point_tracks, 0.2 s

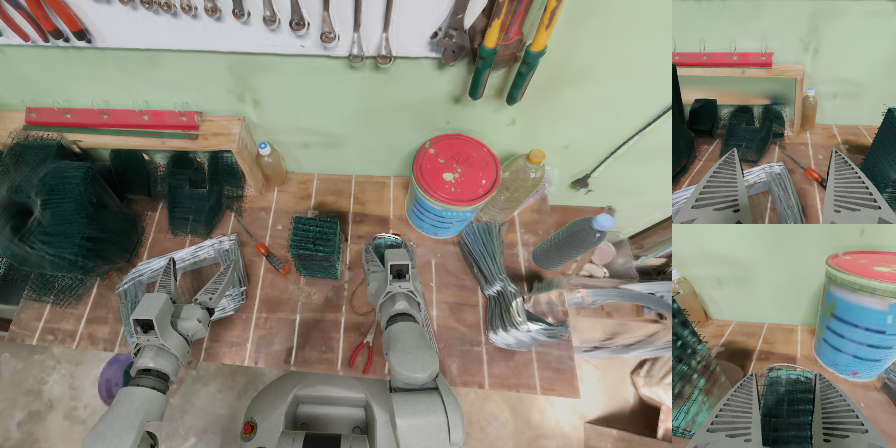R 112 55 787, 1 -47 88, 100 -5 -4, 74. L -276 81 719, 4 -66 75, 100 0 -5, 119. Base. Camera 857, -6 -39 -92
0: (392.4, 280.5, 0.681)
1: (364.7, 249.0, 0.789)
2: (406.4, 247.1, 0.786)
10: (181.0, 312.2, 0.628)
11: (235.6, 263.2, 0.715)
12: (170.1, 262.8, 0.722)
base: (0.000, 0.000, 0.000)

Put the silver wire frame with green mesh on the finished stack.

0: (392.7, 279.8, 0.681)
1: (366.0, 248.0, 0.788)
2: (406.0, 246.2, 0.784)
10: (181.0, 312.3, 0.629)
11: (235.7, 263.3, 0.715)
12: (170.1, 262.9, 0.722)
